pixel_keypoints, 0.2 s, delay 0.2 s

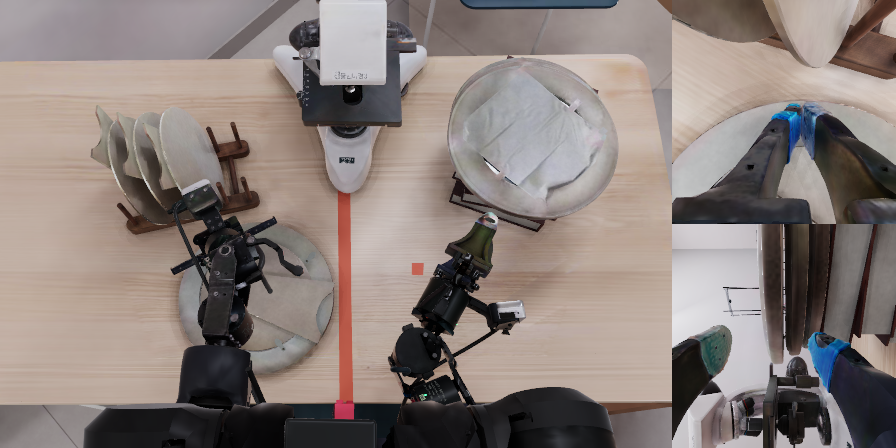R 202 4 883, 50 -82 28, 1 33 94, 51. L -182 17 1017, -26 -18 95, 87 -46 15, 0. Camera 998, -1 -34 -94

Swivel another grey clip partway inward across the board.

R608616500653492502642516498 L390548509391516509376527508
